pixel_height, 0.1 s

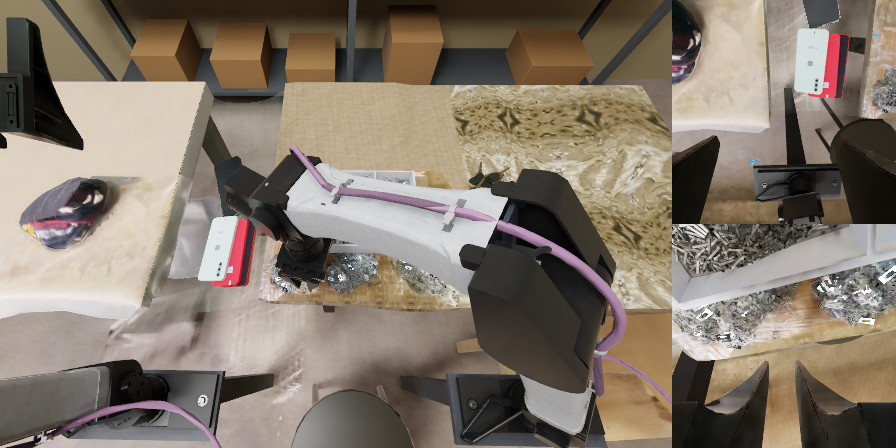R -59 527 137, 3 100 1, 96 -3 -27, 19. L -340 254 232, 2 88 47, 100 0 -3, 87. Camera 571, -1 90 43, 100 1 0

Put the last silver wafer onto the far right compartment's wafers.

R304284036502501500499 L032135317500500500500
